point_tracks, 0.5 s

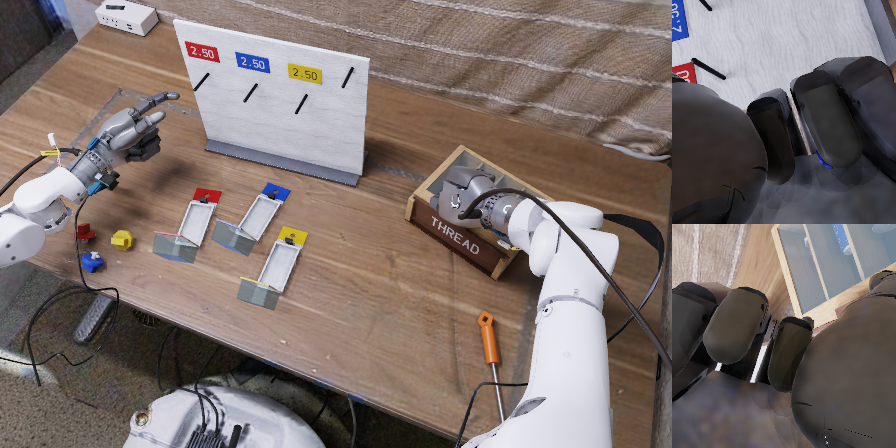R 235 -31 940, 33 3 94, 75 59 -28, 59, tips -18 -133 239, -19 -200 239, 4 -138 136, 28 -137 128, 37 -151 114. L -313 -210 1007, 98 -15 -9, 1 -49 87, 95, tips -67 117 222, -70 226 219, -24 140 125, -1 144 121, 16 150 113. Camera 901, 0 -55 -84
0: (461.0, 201.8, 0.827)
1: (450.1, 194.0, 0.952)
2: (486.5, 219.9, 0.929)
3: (-0.018, -0.133, 0.239)
4: (-0.019, -0.200, 0.239)
5: (0.004, -0.138, 0.136)
6: (0.028, -0.137, 0.128)
7: (0.037, -0.151, 0.114)
10: (111.8, 124.3, 1.018)
11: (179.4, 104.7, 1.057)
12: (162.5, 123.2, 0.956)
13: (-0.067, 0.117, 0.222)
14: (-0.070, 0.226, 0.219)
15: (-0.024, 0.140, 0.125)
16: (-0.001, 0.144, 0.121)
17: (0.016, 0.150, 0.113)

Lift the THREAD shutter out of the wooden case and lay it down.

0: (456.4, 210.2, 0.846)
1: (445.9, 202.2, 0.971)
2: (481.1, 227.4, 0.949)
